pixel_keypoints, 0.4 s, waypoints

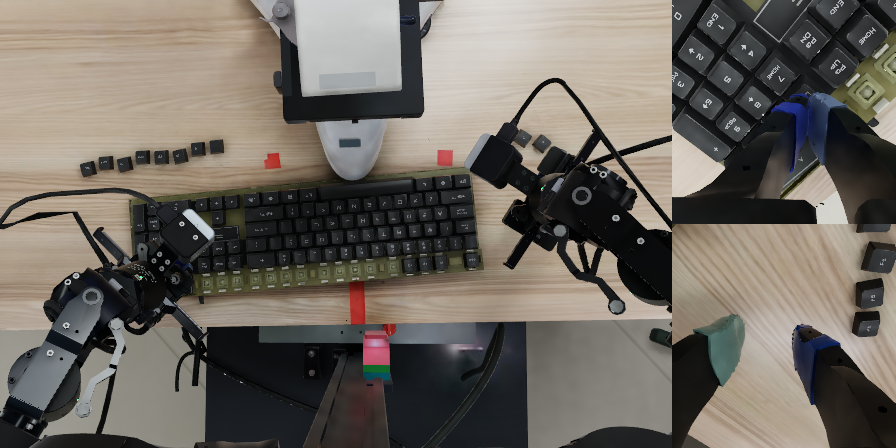R 231 -32 790, 5 -8 100, 53 -84 -10, 26. L -185 53 820, 22 -13 97, 71 70 -7, 0. Camera 853, -4 -7 -100

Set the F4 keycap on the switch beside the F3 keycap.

R770425519724435517757390511 L298599500
